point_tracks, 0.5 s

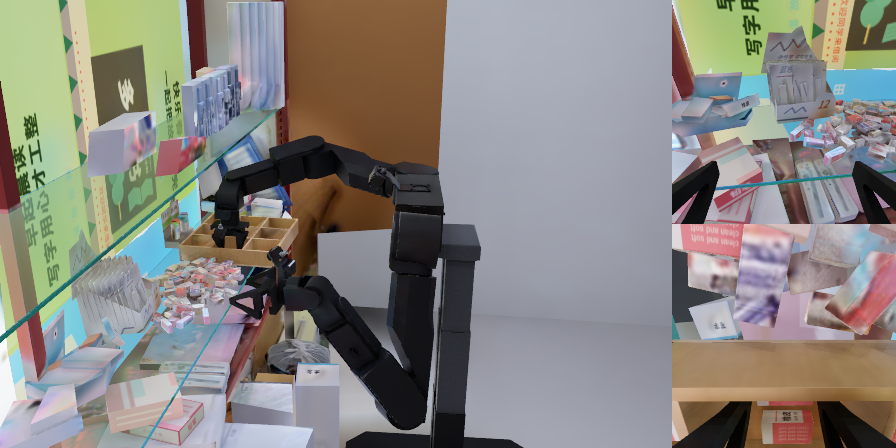R -315 85 2047, -2 96 28, -99 -6 16, 48. L -207 150 1527, -97 0 26, 24 -33 91, 99. Base. Camera 806, 0 -94 -34
0: (229.7, 213.9, 2.013)
1: (241.8, 253.3, 2.042)
2: (219.9, 251.7, 2.053)
10: (294.4, 292.4, 1.496)
11: (252.8, 280.2, 1.582)
12: (233.2, 302.8, 1.473)
base: (0.000, 0.000, 0.000)

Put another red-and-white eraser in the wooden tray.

0: (229.6, 201.2, 1.999)
1: (247.2, 241.5, 2.022)
2: (214.8, 239.7, 2.038)
10: (294.4, 292.3, 1.496)
11: (252.8, 280.2, 1.582)
12: (233.2, 302.9, 1.473)
